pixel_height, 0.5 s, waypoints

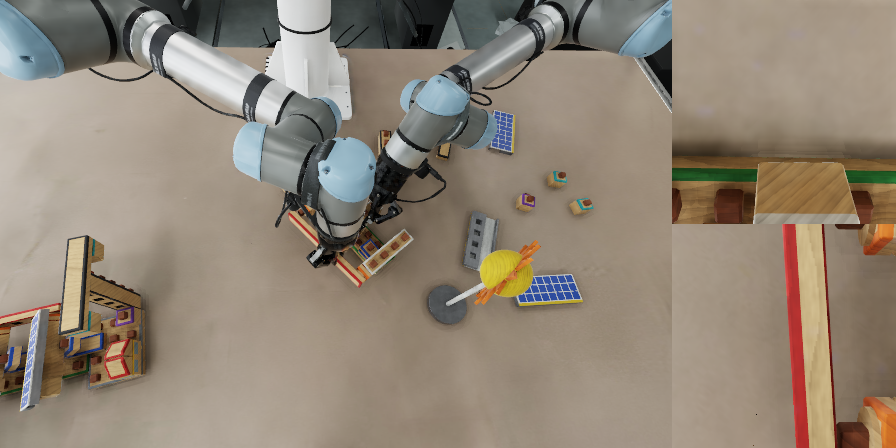R 31 624 224, 2 100 -3, 75 1 66, 17. L 84 627 317, -37 86 -34, 67 0 -74, 32. Camera 697, 5 90 43, 100 -5 0

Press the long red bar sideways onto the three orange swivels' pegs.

R336255066500500501483 L359219069501499500515
